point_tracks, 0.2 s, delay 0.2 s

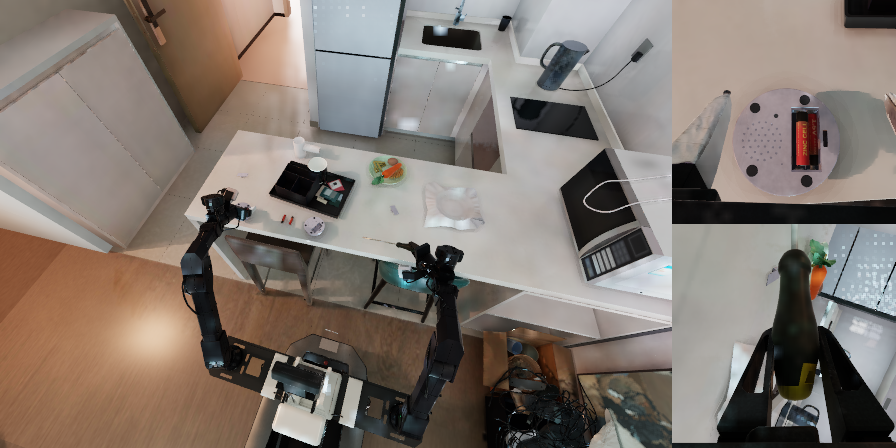R 281 86 979, -31 -46 83, -27 -79 -55, 28. L -407 -85 1148, 21 -43 88, 95 29 -9, 101. Camera 1023, 0 -53 -85
0: (432.0, 266.9, 0.879)
1: (412.9, 252.2, 0.992)
2: (411.4, 242.5, 0.966)
10: (226.1, 215.6, 1.043)
11: (255.0, 208.4, 1.143)
12: (229.3, 200.4, 1.154)

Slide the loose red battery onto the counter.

0: (432.0, 266.9, 0.879)
1: (412.5, 249.4, 0.984)
2: (411.9, 245.4, 0.973)
10: (226.7, 216.4, 1.049)
11: (255.4, 209.6, 1.149)
12: (229.8, 201.6, 1.160)
